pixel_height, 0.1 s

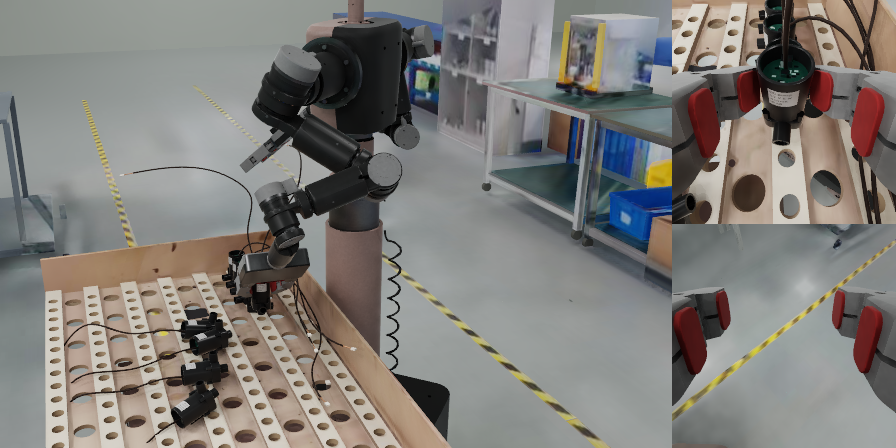R -285 703 2540, -70 65 29, 38 -1 93, 106. L -187 799 1722, -24 61 75, 96 3 27, 40. Base. Camera 896, 0 34 94, 100 0 0

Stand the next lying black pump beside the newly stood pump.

R253162193500500500500 L260289095500500500499 B500500500
